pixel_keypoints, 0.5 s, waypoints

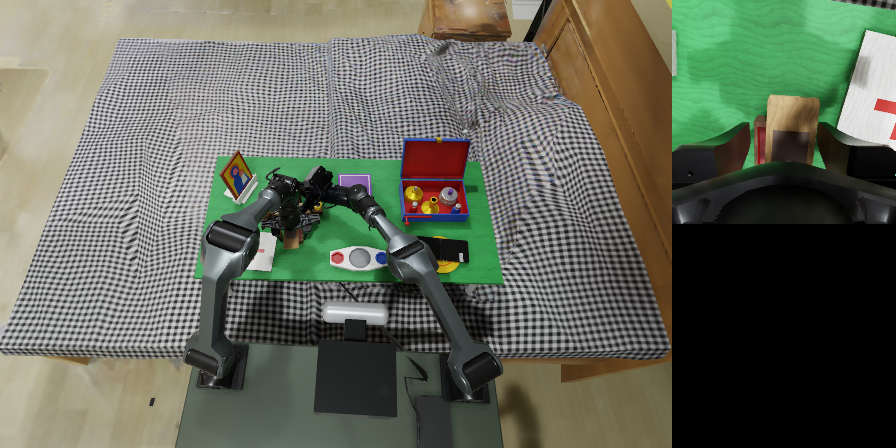R -125 -114 1232, -82 -18 54, -50 70 -52, 0. L -127 36 1162, 0 58 82, -99 10 -7, 61. Camera 1347, 2 -47 -88

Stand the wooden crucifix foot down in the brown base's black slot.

R493461517465451520462457520 L454481501454518502462517499
